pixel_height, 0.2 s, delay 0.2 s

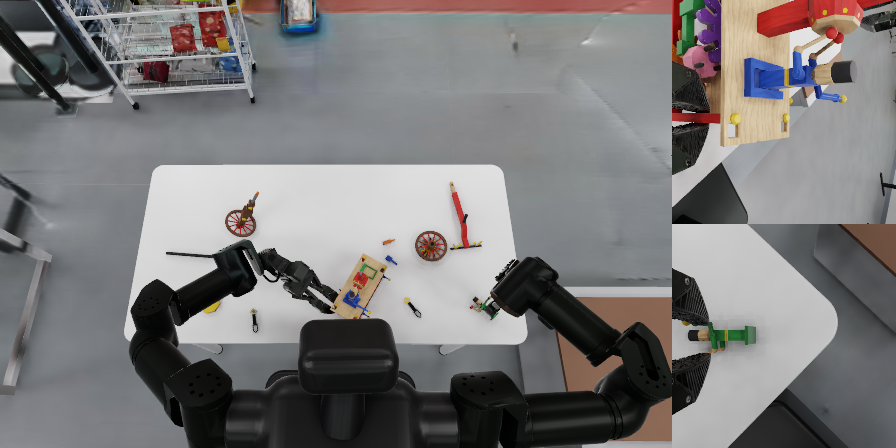R 432 1253 258, 2 100 -3, -72 -1 -70, 27. L -13 1283 256, 75 50 -44, -51 0 -86, 8. Camera 1346, -1 93 37, 100 1 0

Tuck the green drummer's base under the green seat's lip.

R494305086499500498501 L336308062500500500492
